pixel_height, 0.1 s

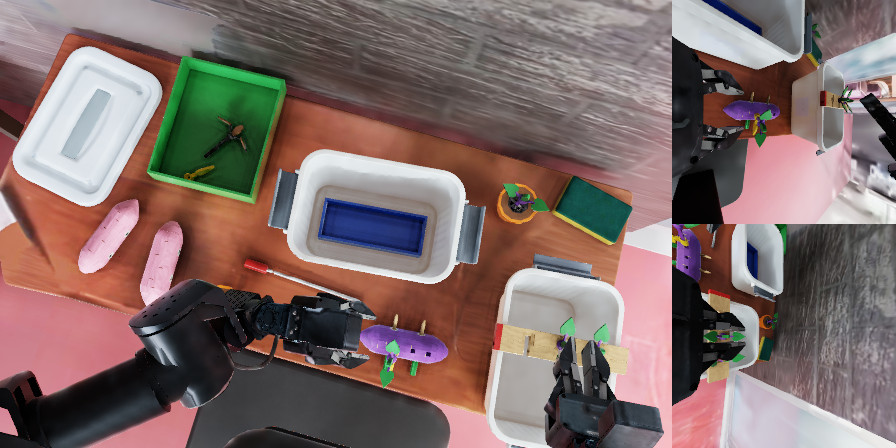R 304 844 -18, 16 53 83, 98 0 -19, 18. L 37 974 5, 71 69 -13, -17 0 -98, 52. Camera 1049, 0 99 17, 100 0 0

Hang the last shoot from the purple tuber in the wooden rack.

R579354205500500500501 L368336047500502500501
